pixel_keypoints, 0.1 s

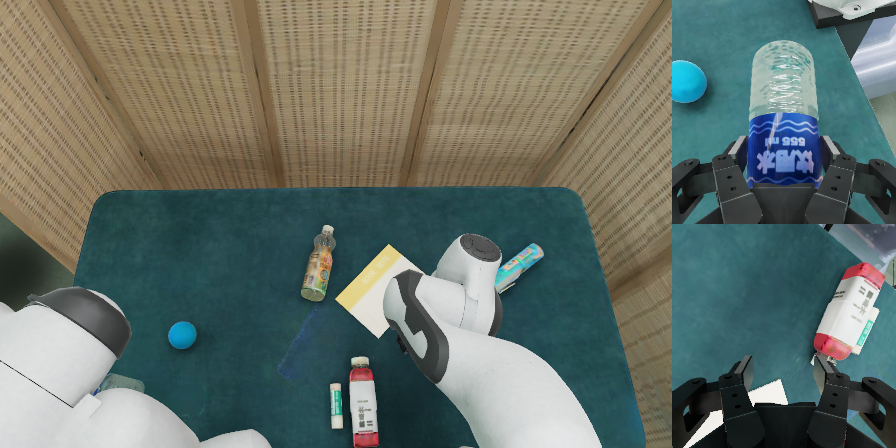R 172 249 1003, -19 65 74, -83 29 -47, 54. L -521 343 1005, 54 48 69, -25 88 -41, 61. Camera 1158, -1 -46 -89

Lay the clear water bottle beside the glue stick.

R599631500594662501566685498 L203717489254757495262727480
